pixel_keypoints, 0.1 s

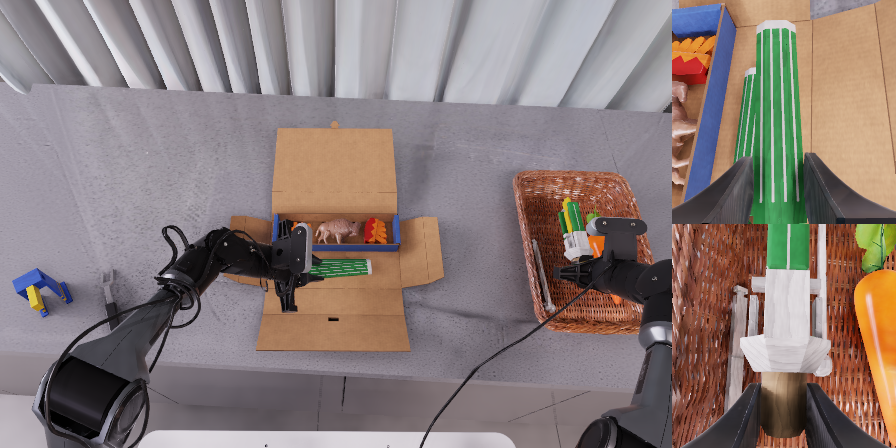R 435 77 824, 0 -3 100, 100 3 0, 22. L -35 85 855, 67 20 72, 7 94 -32, 25. Camera 854, 0 -49 -87

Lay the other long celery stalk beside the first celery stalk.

R788582497741568498752569498 L430557503482580506481564497
